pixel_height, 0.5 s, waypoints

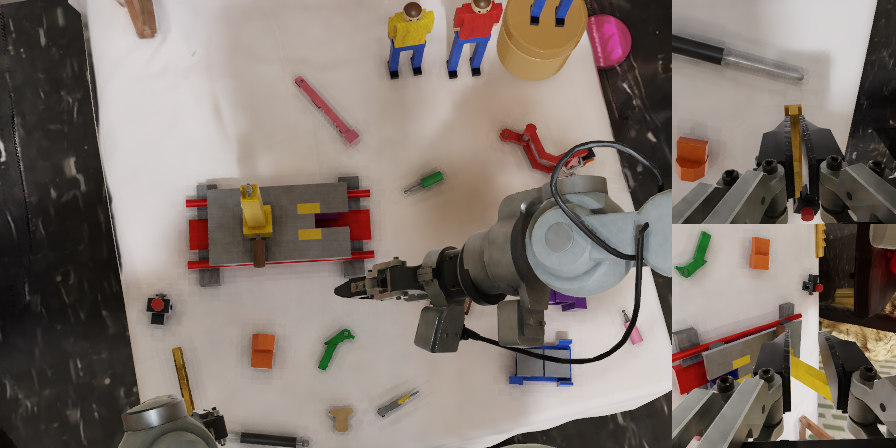R 15 1164 215, -71 70 2, -70 -71 -9, 21. L -171 1300 87, -7 97 24, -97 0 -25, 6. Camera 1359, 0 97 24, 100 0 0

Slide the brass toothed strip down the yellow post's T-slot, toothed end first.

R349291194500500500501 L193365149467464455494
